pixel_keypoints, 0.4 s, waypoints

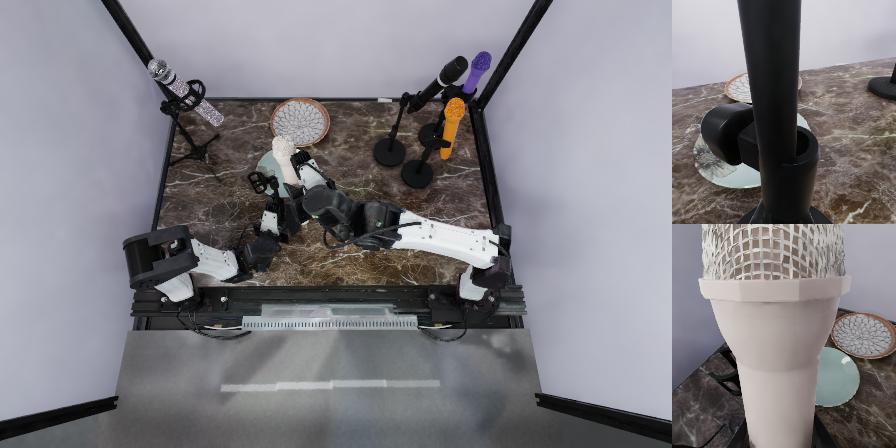R -94 -91 749, -60 -53 59, 79 -49 37, 34. L -164 -42 1001, 23 -83 51, 97 25 -4, 16. Camera 1034, 1 -35 -94

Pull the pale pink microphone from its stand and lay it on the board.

R513489598490473640497470621 L429468421435409409429410411
